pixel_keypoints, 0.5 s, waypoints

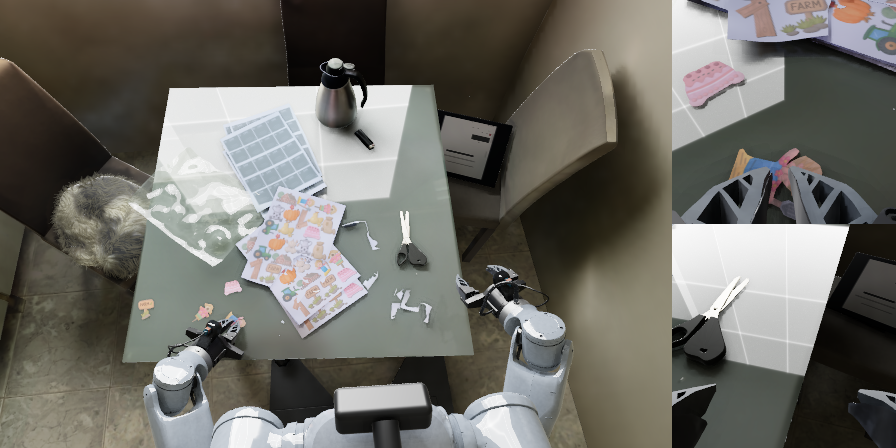R 347 128 1091, -27 -45 85, 95 -29 14, 79. L -264 257 1125, 29 -31 91, 92 36 -17, 9. Camera 1146, -1 -41 -91

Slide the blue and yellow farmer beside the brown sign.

L373689507402652507395647506
